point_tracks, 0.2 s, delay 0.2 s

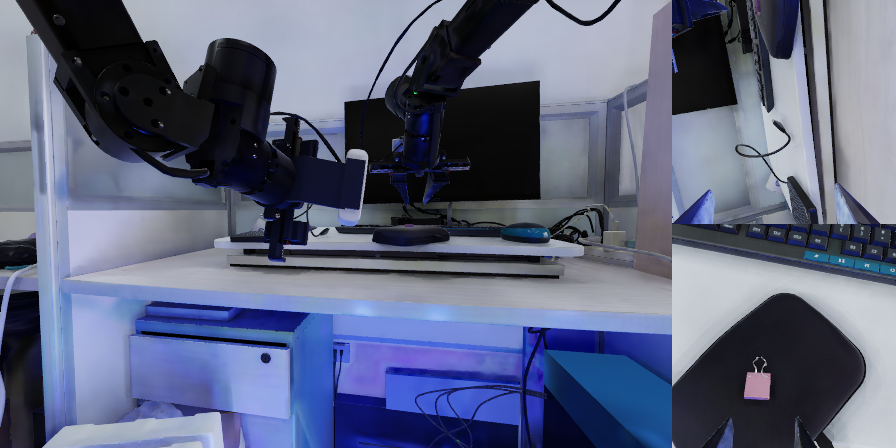R 152 -45 592, 8 74 67, 99 -1 -11, 30. L -33 -28 426, 36 20 91, -10 98 -18, 59. Camera 126, -1 -100 -4
0: (421.4, 143.7, 0.512)
1: (401.9, 200.9, 0.595)
2: (428.3, 200.3, 0.589)
10: (261.7, 173.2, 0.317)
11: (309.0, 231.8, 0.419)
12: (315.4, 176.2, 0.433)

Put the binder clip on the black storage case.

0: (444.6, 121.3, 0.468)
1: (416.5, 185.6, 0.552)
2: (444.9, 185.0, 0.550)
10: (261.6, 173.0, 0.317)
11: (308.7, 231.8, 0.419)
12: (315.3, 175.9, 0.434)
